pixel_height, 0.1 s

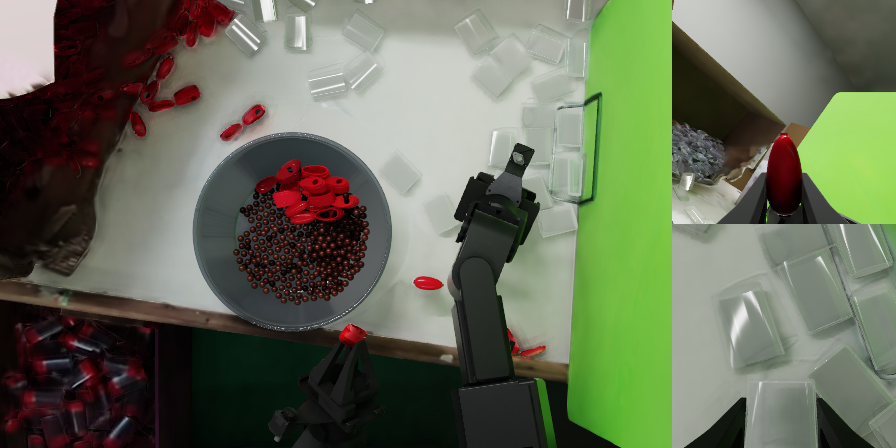R 241 1259 125, 28 84 47, 92 -9 -38, 37. L 20 1073 -85, 17 -54 82, 63 -58 -51, 18. Camera 1298, 0 100 6, 100 0 0

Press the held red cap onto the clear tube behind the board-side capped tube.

R500182070508500502493 L354345227502501502494
